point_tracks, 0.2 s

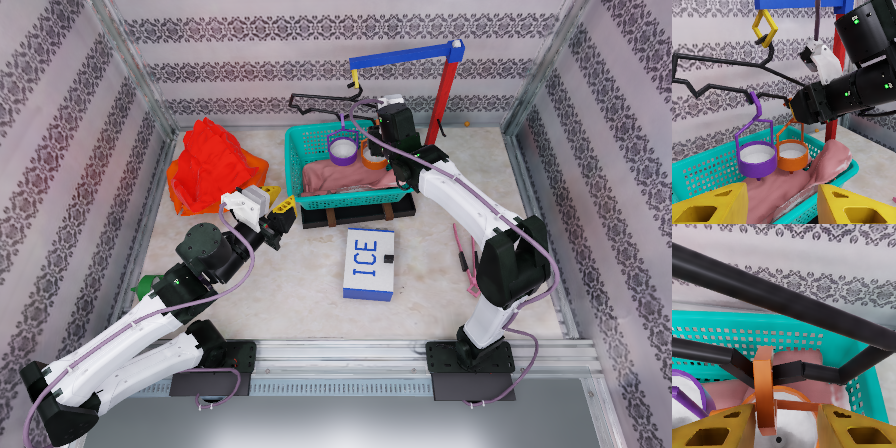R 114 -225 901, -10 -51 86, 99 -13 4, 26. L -100 -52 707, 58 -72 37, 81 49 -32, 29. Camera 945, -2 -50 -87
0: (394.7, 147.8, 0.798)
1: (373.6, 132.5, 0.900)
2: (392.2, 130.3, 0.902)
10: (241.1, 243.6, 0.663)
11: (293.7, 202.8, 0.699)
12: (273.9, 190.7, 0.715)

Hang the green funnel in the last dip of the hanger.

0: (396.7, 149.8, 0.789)
1: (375.7, 134.7, 0.892)
2: (394.6, 132.4, 0.894)
10: (244.2, 250.0, 0.679)
11: (298.8, 220.2, 0.736)
12: (278.7, 204.4, 0.748)
